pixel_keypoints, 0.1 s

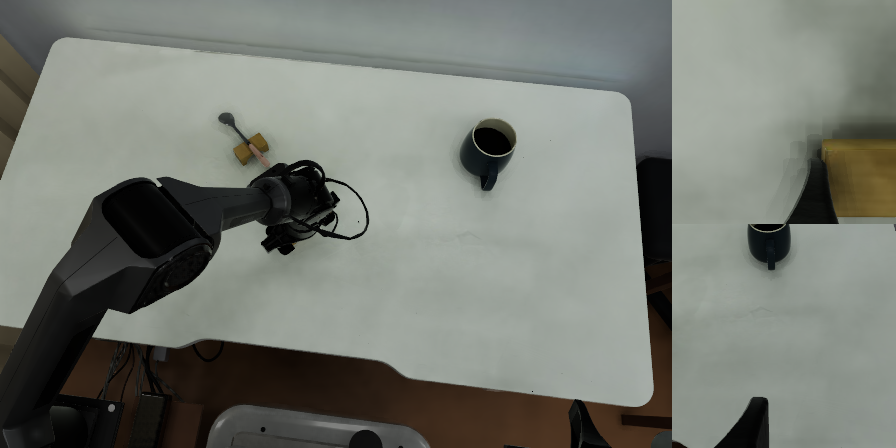R 283 188 469, 11 -49 86, 99 13 -5, 100. L -66 11 876, -12 21 97, 79 -58 22, 58. Camera 848, 0 -33 -94

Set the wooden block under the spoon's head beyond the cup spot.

L467480479471495476454514487
